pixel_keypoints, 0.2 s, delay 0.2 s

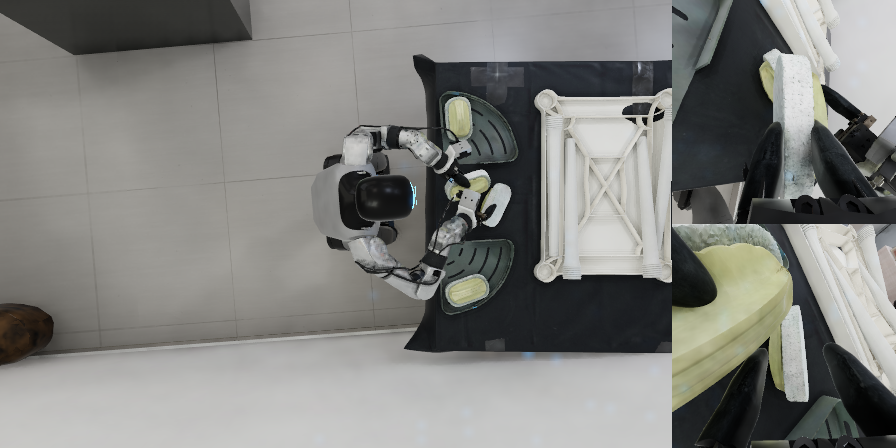R 441 -59 1879, 66 -47 58, 75 36 -56, 52. L 383 -128 1862, 75 47 47, 15 56 -81, 21. Camera 1987, -4 2 -100

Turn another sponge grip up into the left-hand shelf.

R625499500637465499656477502 L599405529626441531623437522
